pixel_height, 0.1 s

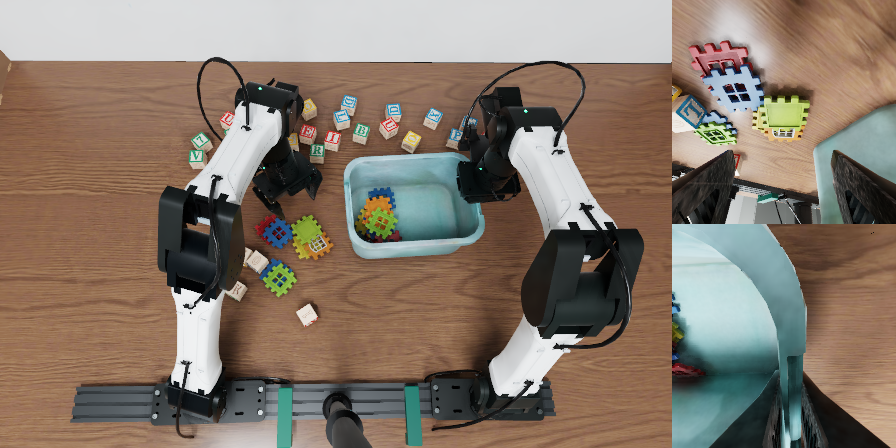R 278 790 346, -1 100 -2, 100 1 7, 13. L -64 804 336, 20 94 -29, 79 2 61, 69. Camera 893, 2 94 35, 100 -2 0

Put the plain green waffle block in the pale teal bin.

R474198103500500500493 L296206086500500500501
